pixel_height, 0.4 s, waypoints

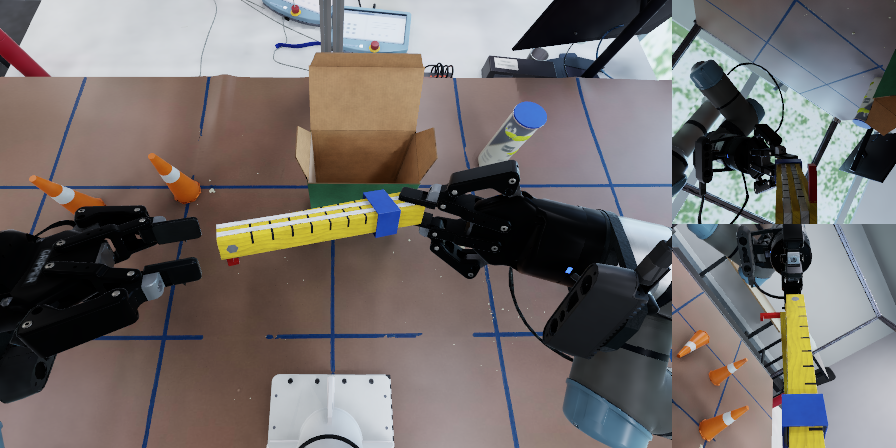R 81 307 136, -93 17 34, 3 -85 52, 23. L -126 263 76, 95 19 26, -32 47 82, 53. Camera 796, 1 94 35, 100 -1 0

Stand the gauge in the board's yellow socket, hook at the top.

R410206489500500500477 L228237526500501500499
